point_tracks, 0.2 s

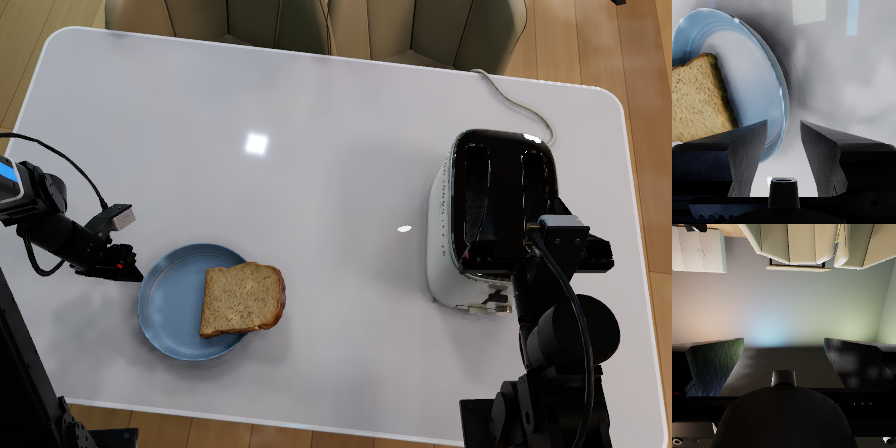R 229 -20 649, -1 -89 45, -100 0 -2, 84. L -348 89 901, 43 49 76, -85 -5 52, 31. Camera 940, 5 -39 -92
0: (541.4, 302.2, 0.594)
1: (565.5, 208.2, 0.650)
2: (481.2, 207.8, 0.647)
10: (73.4, 244.5, 0.810)
11: (121.0, 275.3, 0.914)
12: (140.7, 278.2, 0.888)

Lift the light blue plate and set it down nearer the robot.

10: (79.0, 247.2, 0.818)
11: (125.7, 277.5, 0.922)
12: (145.1, 280.5, 0.896)
